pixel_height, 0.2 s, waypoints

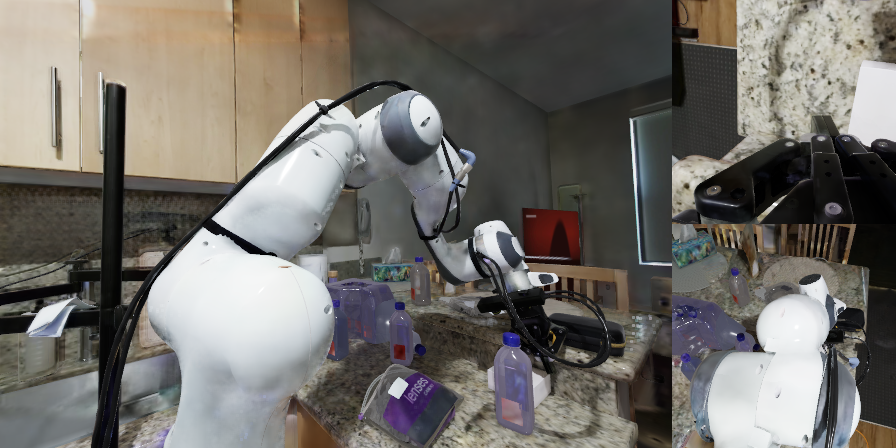R 471 321 612, 21 94 -28, -59 35 73, 2. Camera 404, 0 -3 100, 100 3 0

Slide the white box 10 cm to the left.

R552385044502499499501
